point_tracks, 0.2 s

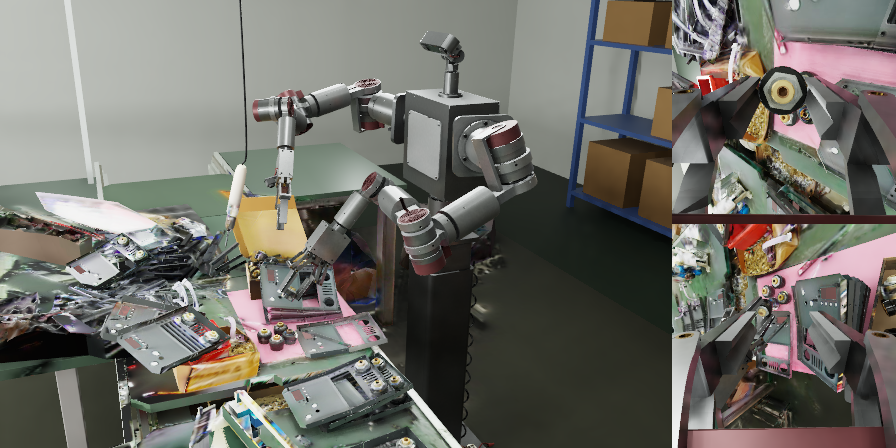R -148 -2 1833, -3 96 -29, -19 28 94, 48. L -116 174 1741, -59 80 12, 73 47 50, 37. Camera 880, 0 -94 -34
0: (283.8, 181.9, 1.868)
1: (283.2, 219.6, 1.801)
2: (280.3, 226.5, 1.865)
10: (318.7, 254.5, 1.727)
11: (299.7, 295.6, 1.756)
12: (283.0, 286.4, 1.727)

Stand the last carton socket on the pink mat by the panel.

0: (283.0, 182.5, 1.867)
1: (282.3, 220.3, 1.801)
2: (279.5, 227.2, 1.865)
10: (316.0, 257.1, 1.713)
11: (294.5, 296.6, 1.738)
12: (288.4, 294.1, 1.727)
